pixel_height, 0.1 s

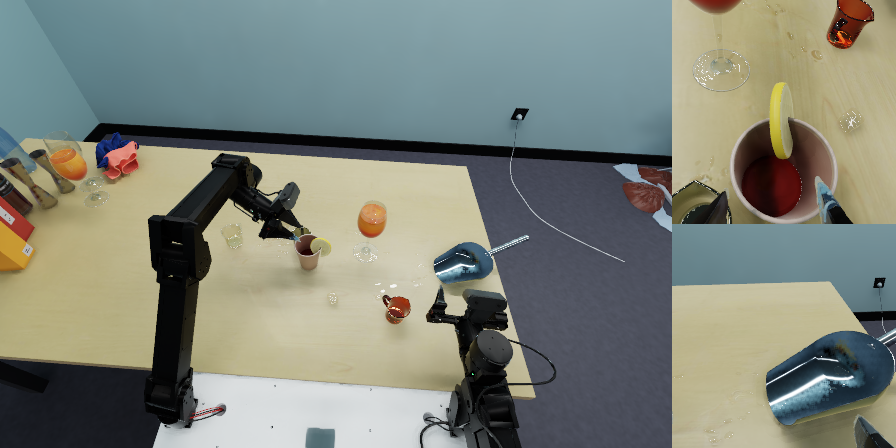R 310 669 353, 7 11 99, 99 10 -8, 88. L -87 665 522, 78 58 -23, -15 -18 -97, 45. Camera 796, 2 77 64, 100 -3 0

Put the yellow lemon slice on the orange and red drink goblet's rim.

R460292126 L304234130499501500490
